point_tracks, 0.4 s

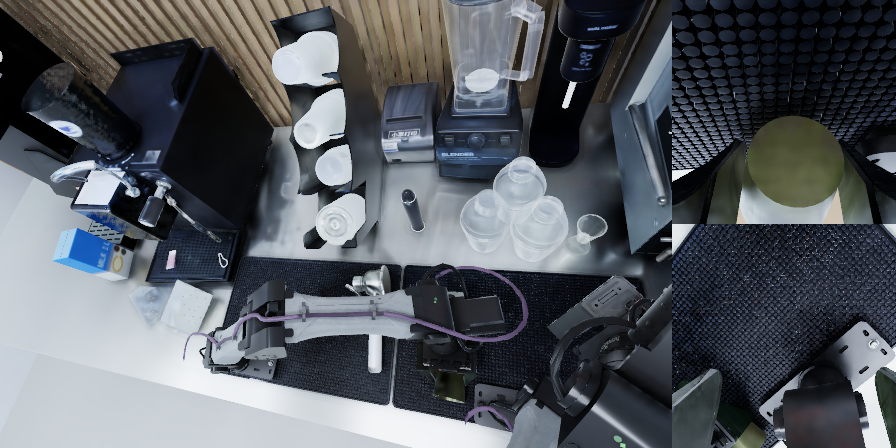R 355 163 462, 65 -5 75, 57 69 -45, 87. L 221 293 695, 36 61 71, 91 -6 -40, 51. Camera 810, -32 -41 -85
0: (603.3, 387.5, 0.371)
1: (575.8, 317.5, 0.486)
2: (652.1, 388.2, 0.438)
10: (441.1, 353.5, 0.609)
11: (469.9, 377.4, 0.680)
12: (431.5, 373.4, 0.709)

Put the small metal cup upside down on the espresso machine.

0: (603.6, 387.5, 0.371)
1: (575.9, 317.4, 0.486)
2: (652.2, 388.2, 0.438)
10: (438.8, 351.3, 0.596)
11: (462.8, 375.5, 0.671)
12: (433.7, 372.4, 0.692)
